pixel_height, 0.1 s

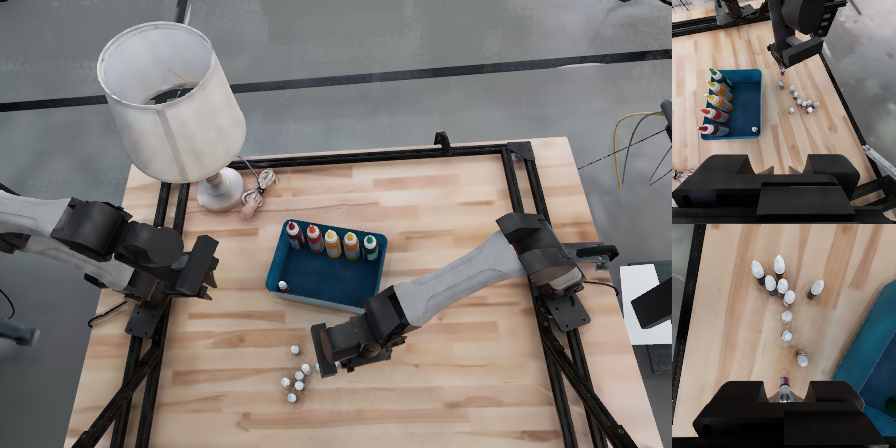R -1 937 173, -26 96 -6, -25 0 97, 13. L -312 779 259, 55 82 -16, -27 -1 -96, 22. Camera 1001, -8 89 45, 100 9 0

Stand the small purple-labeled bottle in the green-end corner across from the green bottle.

R363320150498515509487 L208291222500500500500
